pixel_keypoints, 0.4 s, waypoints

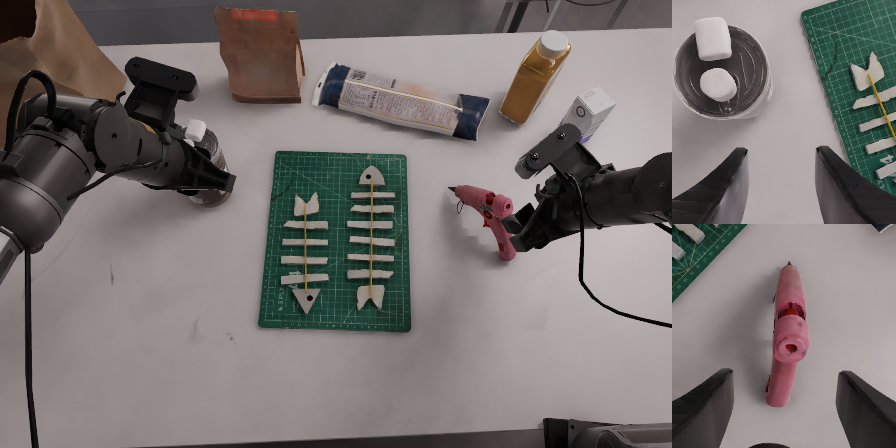R 257 -18 693, -28 6 96, 79 -55 27, 56. L -180 -68 643, 14 4 99, 94 32 -14, 34. Camera 744, 0 -42 -91

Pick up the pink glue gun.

R739464545658496539695453536 L306393500377429500335408501
